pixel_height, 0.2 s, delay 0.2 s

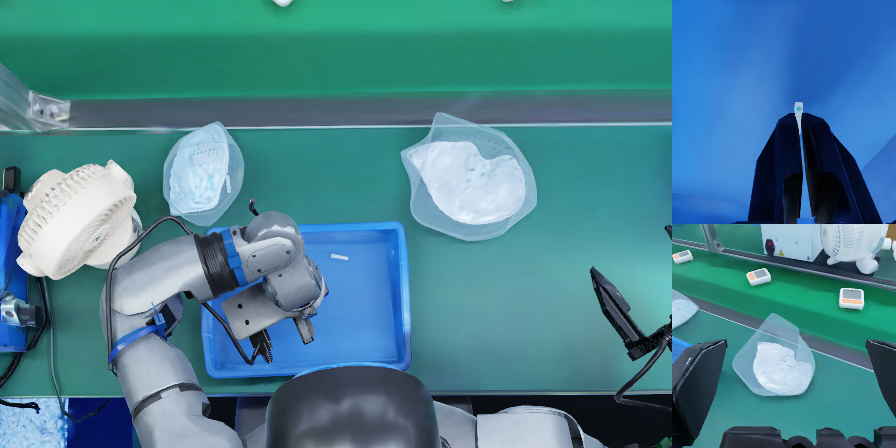R 283 703 107, -47 28 84, 88 5 47, 82. L -42 946 94, 1 100 0, -41 0 91, 3. Camera 971, 0 98 19, 100 0 0

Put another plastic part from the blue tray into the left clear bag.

R637257268 L267255121522464507497
